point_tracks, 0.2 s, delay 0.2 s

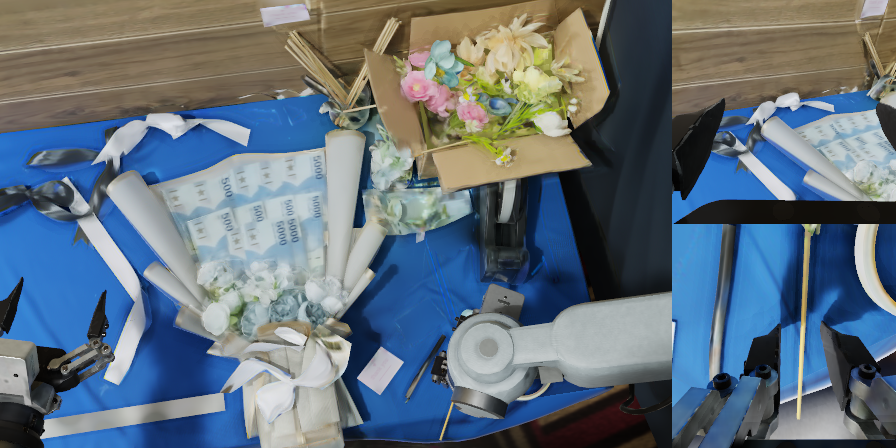R 171 221 1162, 2 27 96, 94 32 -11, 25. L -305 70 934, 12 -81 57, 99 11 -4, 92. Camera 1182, 0 -34 -94
0: (470.2, 374.4, 1.046)
1: (443.5, 377.5, 1.164)
2: (474.1, 388.5, 1.159)
10: (28.1, 385.6, 0.866)
11: (112.3, 292.2, 0.932)
12: (14.0, 280.5, 0.937)

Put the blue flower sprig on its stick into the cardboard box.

0: (470.3, 373.3, 1.047)
1: (452.2, 379.5, 1.164)
2: (465.9, 384.5, 1.161)
